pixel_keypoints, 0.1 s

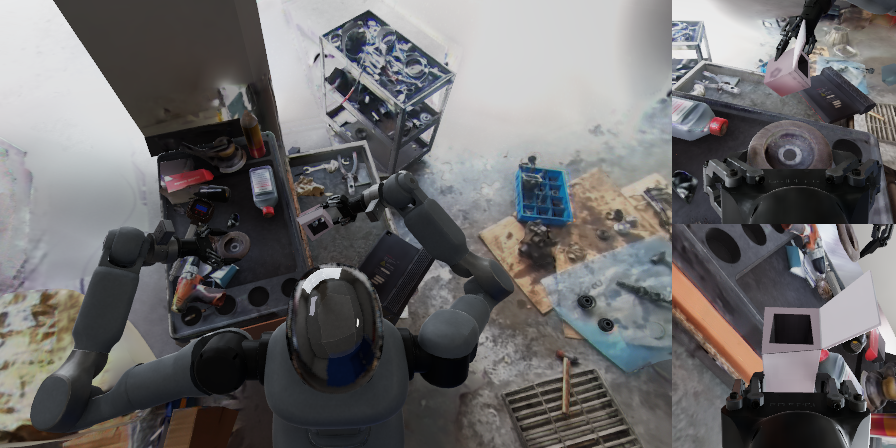R -46 -25 1260, -79 23 58, -52 -74 -42, 54. L -298 65 1153, 72 1 70, 45 75 -48, 98. Camera 1198, -1 -46 -89

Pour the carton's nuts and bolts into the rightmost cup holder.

R508483482483506483473489483 L361534500406553503395513497
